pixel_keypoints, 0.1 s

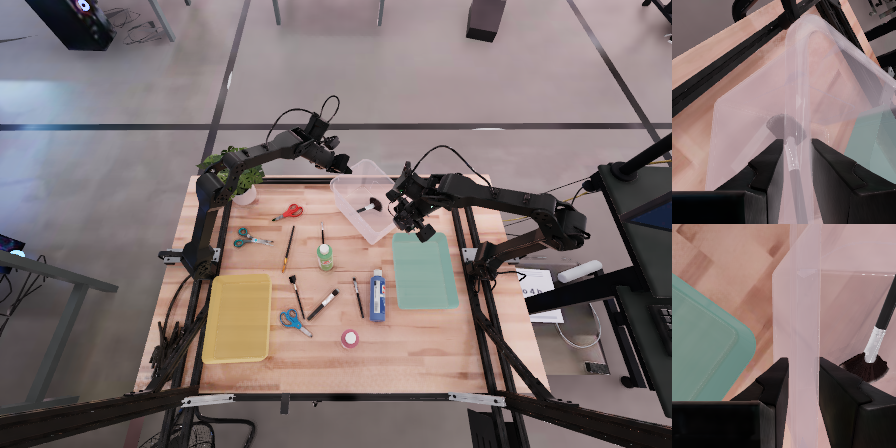R 197 -9 874, -34 32 89, -59 -80 6, 13. L 41 -180 944, 80 31 52, 47 23 -85, 14. Camera 925, -1 -43 -90

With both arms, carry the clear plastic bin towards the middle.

R587468468565494472561486471 L482391472513416479510415468
